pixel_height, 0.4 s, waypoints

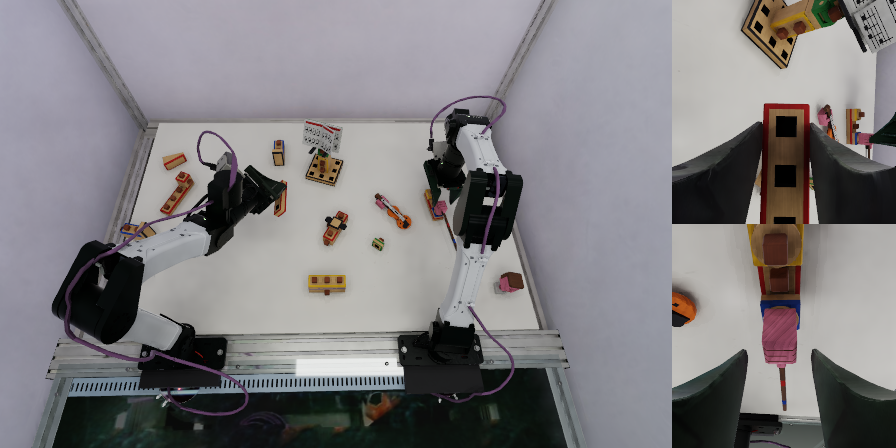R 313 852 552, -2 100 0, 99 2 15, 45. L -136 778 534, 36 39 85, 65 -76 8, 31. Camera 928, 2 88 48, 100 -2 0

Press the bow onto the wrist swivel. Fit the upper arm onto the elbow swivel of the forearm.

R428192120518521521501 L281177177496500459469
